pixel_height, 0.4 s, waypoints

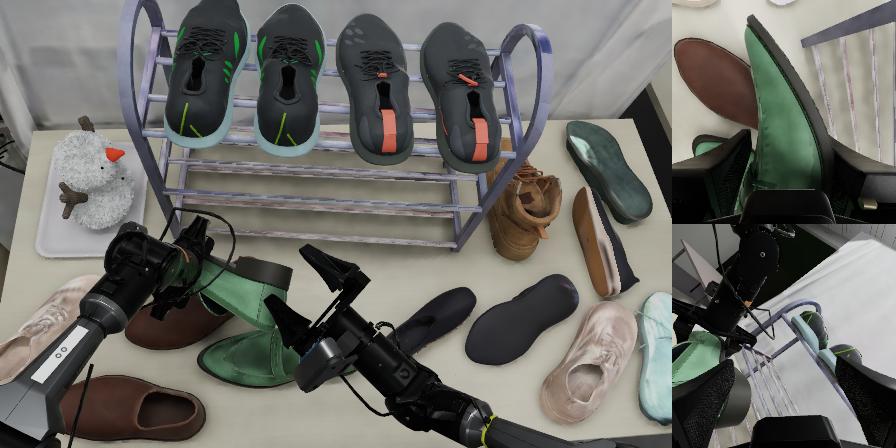R 2 720 265, -74 -11 66, 45 -81 37, 99. L -161 869 333, 7 95 31, 37 -31 87, 62. Camera 1046, 8 90 44, 100 -9 0

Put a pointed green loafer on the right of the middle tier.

R292284305521494467501 L191267173501501502459
